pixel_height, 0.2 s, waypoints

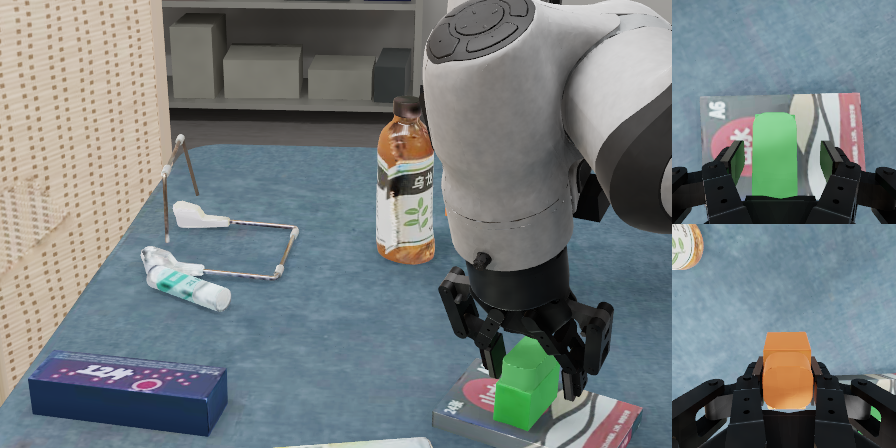R 138 331 898, -5 100 -8, 83 0 -56, 29. L 164 425 705, 23 93 29, 83 -3 -56, 58. Camera 481, 0 38 92, 100 0 0

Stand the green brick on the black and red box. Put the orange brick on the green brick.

R488200147499501500471 L520375057523500487501
